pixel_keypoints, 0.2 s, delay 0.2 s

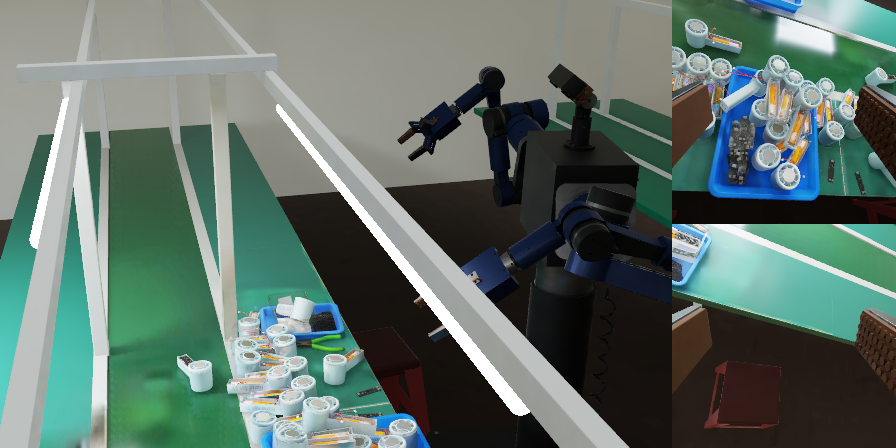R 203 -218 2451, -77 60 21, -32 -65 69, 75. L 161 178 1508, -78 57 24, -24 -64 73, 75. Base. Camera 1104, 0 -93 -37

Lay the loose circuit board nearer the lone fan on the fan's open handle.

R600353500 L641591500 B518506484
